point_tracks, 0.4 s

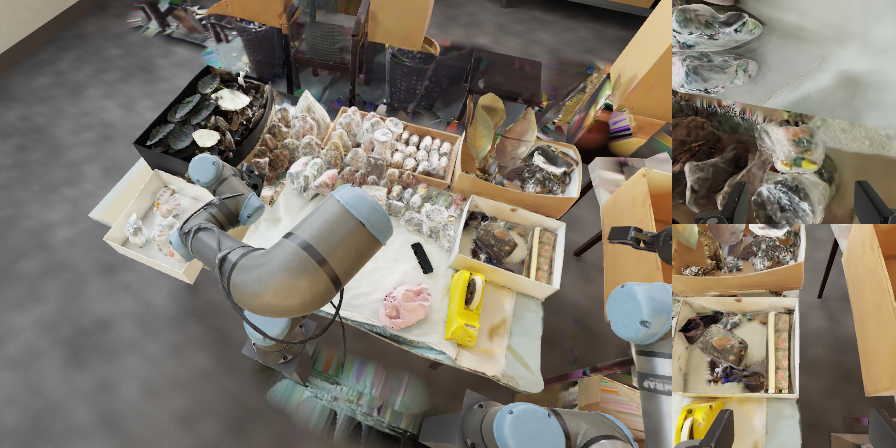R 597 44 709, 19 6 98, 93 31 -20, 87. L -267 -102 1130, 13 9 99, -27 96 -5, 71. Camera 1067, 0 -51 -86
0: (682.3, 245.8, 0.591)
1: (607.4, 237.5, 0.720)
2: (666.8, 254.9, 0.698)
10: (236.1, 184.0, 1.011)
11: (247.5, 205.4, 1.127)
12: (255.6, 178.0, 1.132)

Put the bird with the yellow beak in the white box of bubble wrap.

0: (682.3, 245.8, 0.591)
1: (607.3, 237.4, 0.720)
2: (666.8, 254.9, 0.698)
10: (239.7, 185.8, 1.035)
11: (250.5, 206.6, 1.151)
12: (258.0, 179.7, 1.156)
